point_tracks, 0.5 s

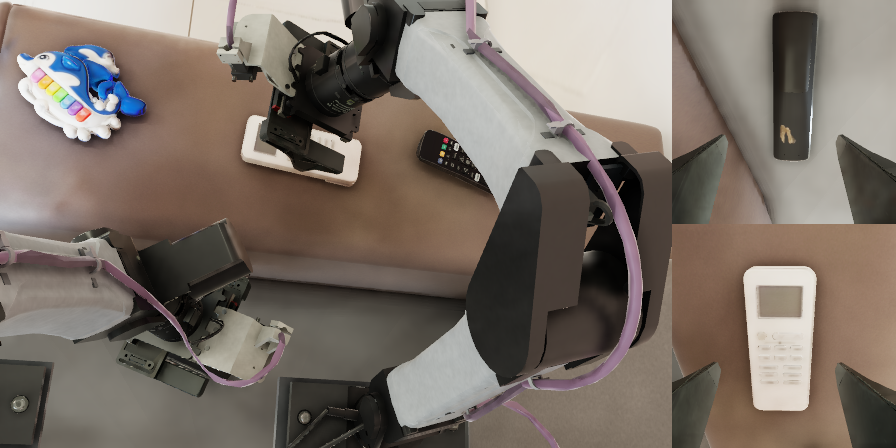R -37 -110 705, -63 17 76, 14 -94 32, 86. L -184 122 724, 15 42 90, -37 87 -34, 81. Camera 868, 27 -27 -92
0: (374.1, 95.2, 0.613)
1: (297.1, 171.1, 0.687)
2: (311.4, 89.7, 0.722)
10: (136.0, 295.3, 0.617)
11: (161.5, 366.5, 0.707)
12: (200.0, 288.5, 0.741)

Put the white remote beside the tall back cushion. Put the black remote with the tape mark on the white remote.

0: (374.2, 95.1, 0.613)
1: (297.3, 171.1, 0.688)
2: (311.7, 89.5, 0.722)
10: (132.7, 304.6, 0.641)
11: (156.5, 372.9, 0.731)
12: (193.6, 297.7, 0.766)
